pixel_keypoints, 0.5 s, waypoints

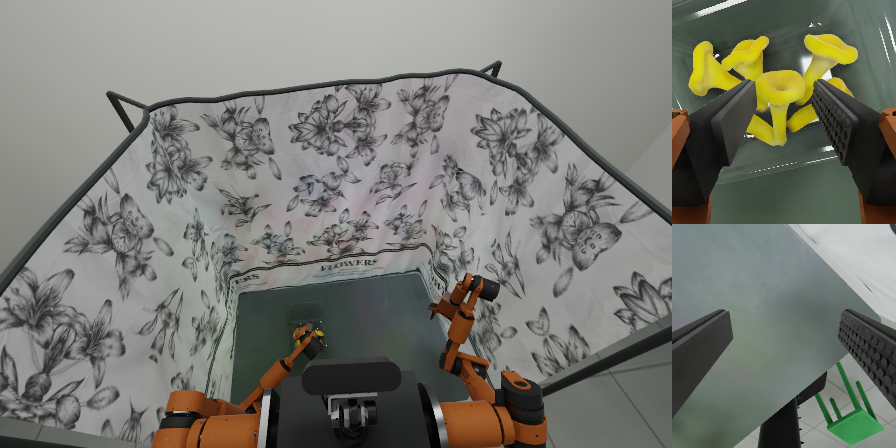R 422 403 1145, 1 69 73, 74 49 -47, 73. L -121 520 1299, 0 42 91, 99 15 -6, 42. Camera 1347, -2 -67 -74

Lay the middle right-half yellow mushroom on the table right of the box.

R613629500 L471667510479672509469669508
